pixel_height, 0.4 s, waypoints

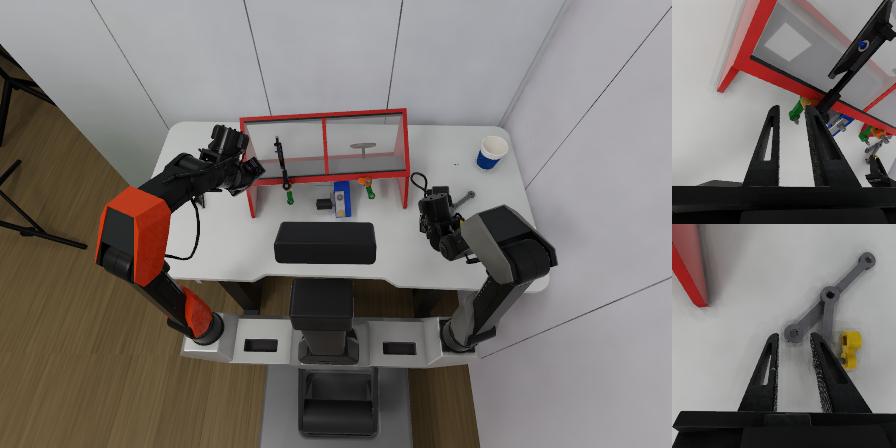R 272 851 487, 21 67 71, 98 -19 -11, 27. L -215 718 531, 15 81 57, 79 -44 41, 21. Camera 892, -1 87 48, 100 2 0

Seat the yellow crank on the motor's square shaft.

R450220039496519500499 L234195155506511518499
